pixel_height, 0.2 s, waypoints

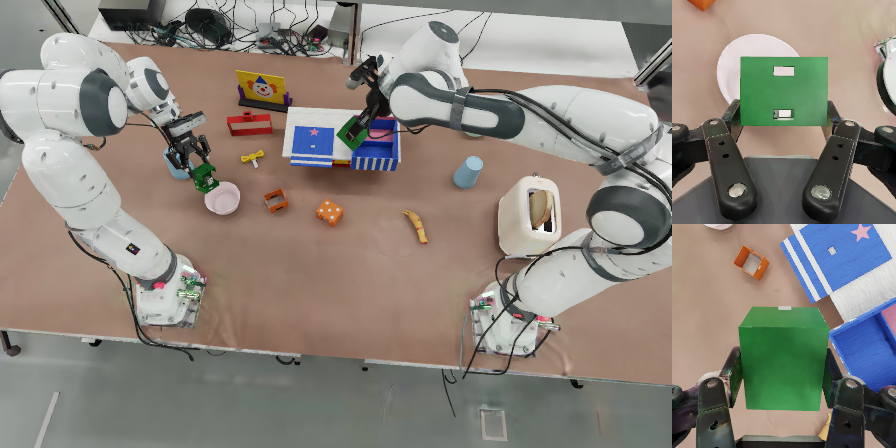R 68 829 639, -43 90 1, 51 23 83, 54. L -422 1057 648, 37 72 -58, -54 -35 -77, 60. Camera 1190, 2 92 40, 100 -2 0

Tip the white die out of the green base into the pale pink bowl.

R356131361500500500460 L203171130509505512460
